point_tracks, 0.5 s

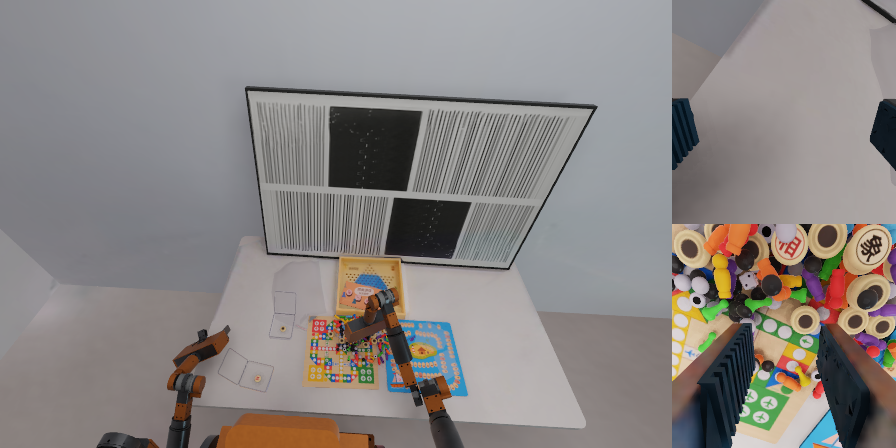R 107 446 1199, -5 68 73, 92 -26 30, 31. L -459 421 1177, 3 -12 99, 91 -41 -8, 88. Camera 1239, 3 -70 -71
0: (367.1, 325.1, 1.111)
1: (357.5, 341.0, 1.192)
2: (369.1, 336.1, 1.207)
10: (201.3, 350.9, 1.058)
11: (228.4, 328.8, 1.173)
12: (203.7, 339.6, 1.182)

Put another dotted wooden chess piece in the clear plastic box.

0: (370.5, 330.3, 1.142)
1: (361.5, 346.1, 1.221)
2: (372.8, 341.5, 1.235)
10: (201.0, 350.4, 1.058)
11: (228.1, 328.3, 1.172)
12: (203.4, 339.1, 1.181)
